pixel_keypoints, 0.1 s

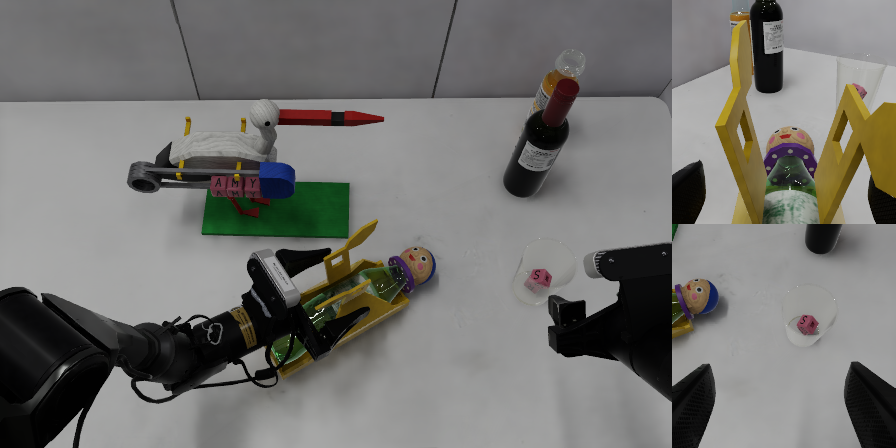R 265 81 662, -10 -21 97, 99 -13 7, 69. L 5 77 816, 83 -34 43, 52 76 -39, 87. Camera 879, 0 -46 -89

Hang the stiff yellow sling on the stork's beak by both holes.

R822685500711625500797606500 L423649501526640504484545502
